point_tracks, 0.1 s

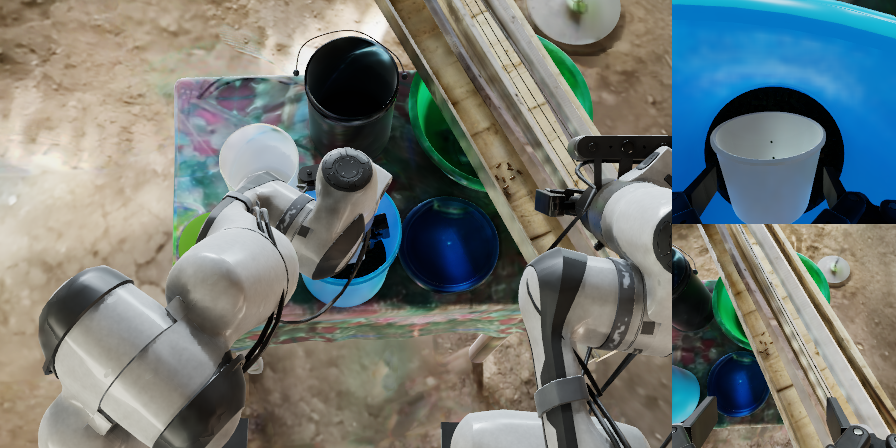R 338 -39 1156, -1 -16 99, 100 1 1, 88. L 14 41 1440, 0 32 95, 98 -18 6, 88. Camera 1471, 0 -33 -94
0: (608.7, 208.2, 1.037)
1: (541.2, 195.4, 1.155)
2: (619.4, 195.8, 1.156)
10: (344.6, 225.2, 1.327)
11: (374.6, 241.7, 1.444)
12: (312.9, 253.4, 1.437)

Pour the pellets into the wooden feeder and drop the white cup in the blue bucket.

10: (345.3, 222.7, 1.314)
11: (375.4, 239.6, 1.431)
12: (313.2, 251.3, 1.424)
